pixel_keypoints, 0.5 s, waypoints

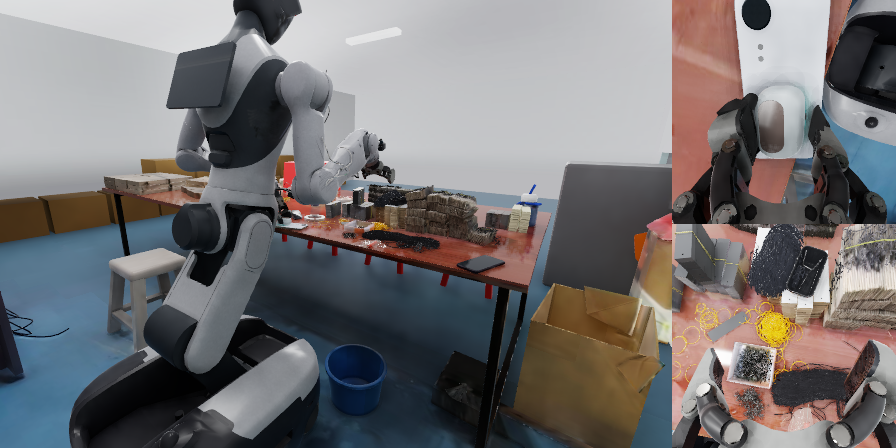R 188 -192 1325, 37 39 84, 89 11 -45, 121. L -243 -17 1460, 38 92 8, -36 23 -90, 45. Camera 381, 1 -97 -25

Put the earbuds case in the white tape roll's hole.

L439455498448490512450489484
